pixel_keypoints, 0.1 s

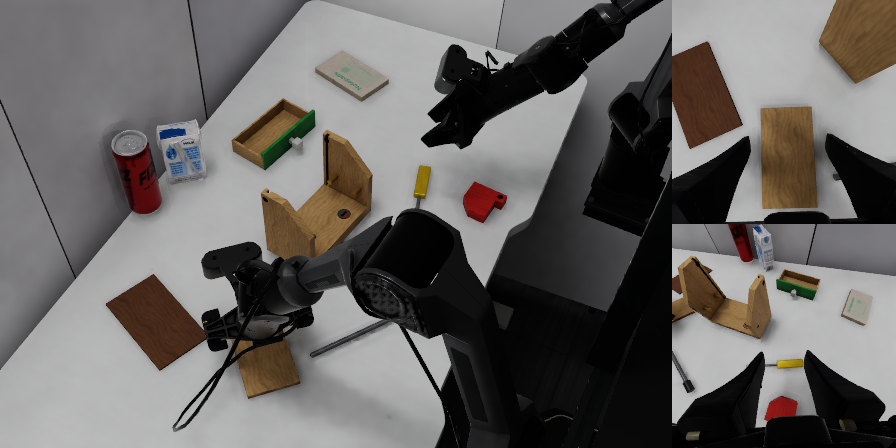R 150 -150 1259, -68 33 66, 25 -74 62, 45. L -114 145 1164, -13 29 95, 95 -24 20, 93. Camera 1023, 0 -64 -77

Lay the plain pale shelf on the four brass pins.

R658306500593379499600334501 L423632512456639510385670512
